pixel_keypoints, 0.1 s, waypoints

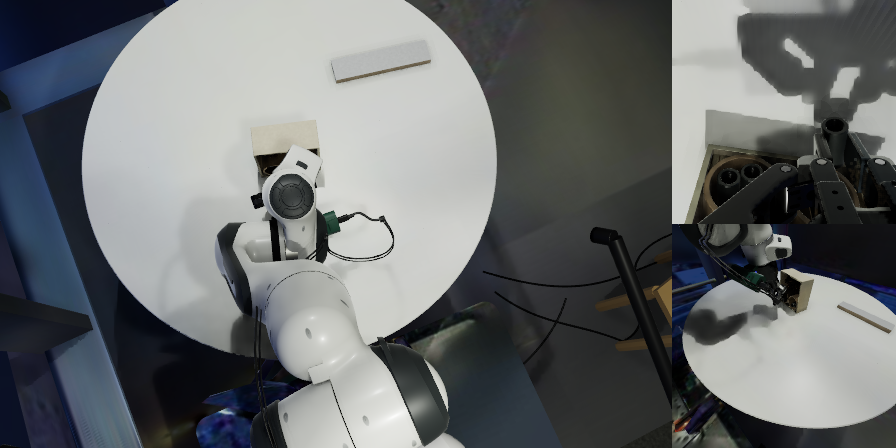R -114 -69 1233, -13 -9 99, -94 33 -10, 17. Camera 1212, 0 -25 -97

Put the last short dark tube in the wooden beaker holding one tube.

R448447509451443508441447509
